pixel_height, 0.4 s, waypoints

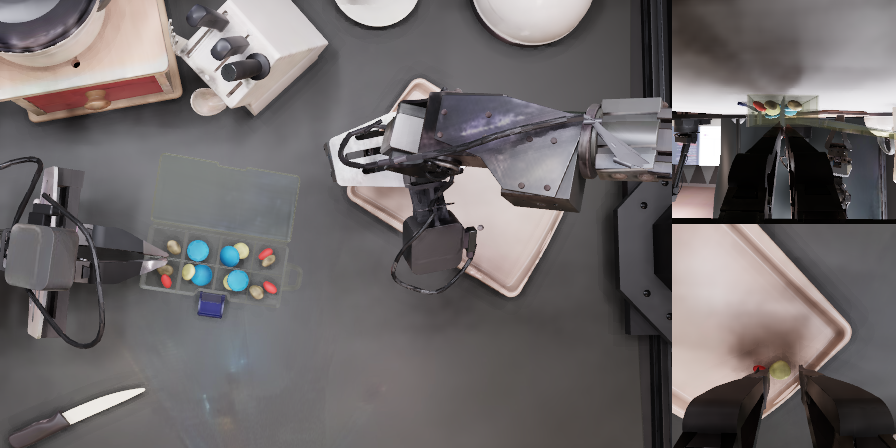R 135 682 104, -2 100 0, -98 -1 -22, 21. L -95 665 -3, 90 44 -8, 9 0 100, 0. Camera 702, 12 99 4, 99 -12 0

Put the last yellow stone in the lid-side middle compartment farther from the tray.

R394155013499502495499 L148256027500499504499
